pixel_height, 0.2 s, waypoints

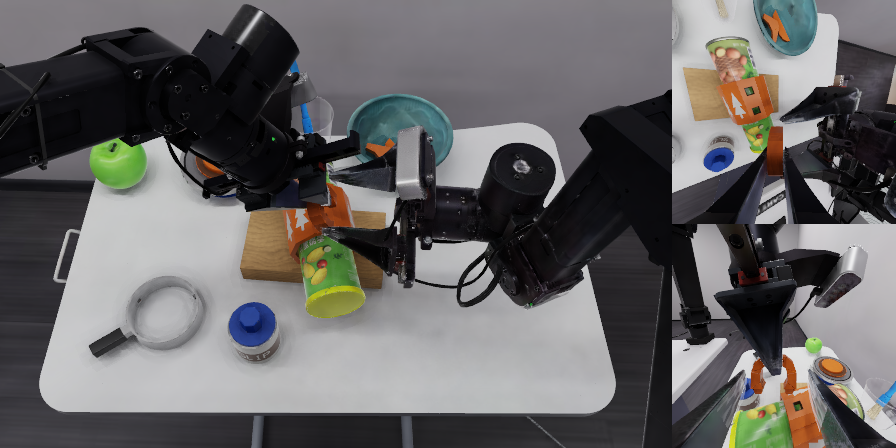R -4 511 344, -100 -2 9, 9 -1 100, 67. L -27 501 345, 47 87 15, 88 -46 -6, 15. Camera 708, -1 85 53, 100 1 0

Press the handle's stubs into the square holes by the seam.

R338206194498500499503 L318197209501500500485
